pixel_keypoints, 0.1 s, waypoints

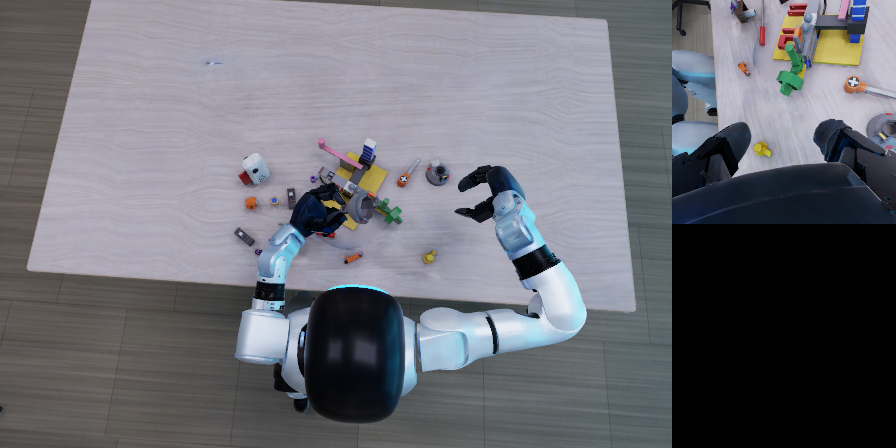R 261 -52 840, -67 22 71, 25 -83 49, 50, tips -20 59 129, -19 119 127, -51 51 53. L 11 -30 806, 77 1 -64, 27 -91 32, 15, tips 1 72 125, 2 93 130, 43 43 56. Camera 996, 0 -23 -97

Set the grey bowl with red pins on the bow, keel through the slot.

R681439500623485499626442502t500500500i500498500m500500500 L468488498510478487507491493i500500500
